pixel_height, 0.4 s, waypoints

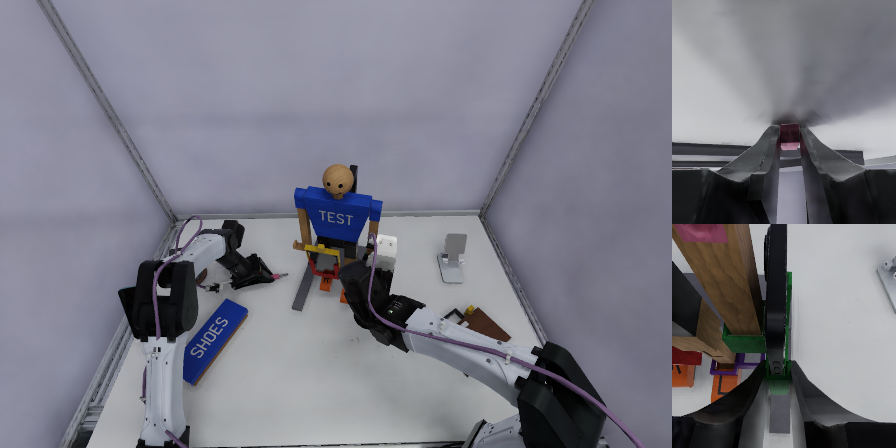R 97 635 448, 22 31 93, 97 1 -23, 16. L -218 824 560, 33 94 9, -27 0 96, 13. Camera 836, 0 72 69, 100 0 0

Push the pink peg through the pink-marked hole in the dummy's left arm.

R377270210501501500484 L268278012500500500487
